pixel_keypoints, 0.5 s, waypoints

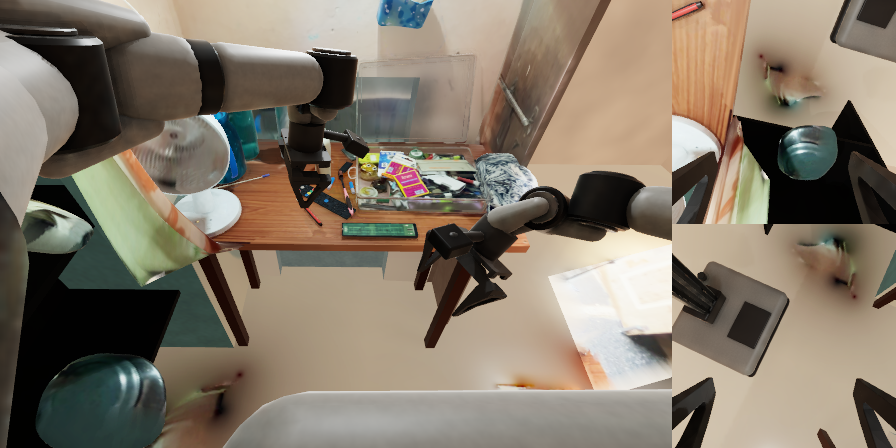R 169 103 538, -52 74 41, -42 -65 63, 89. L -66 -67 606, -16 73 67, 27 68 -68, 84. Base. Camera 619, 0 -70 -72

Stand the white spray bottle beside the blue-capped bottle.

R657514500625634503585560497 L471356500470473500459421500 B525497500
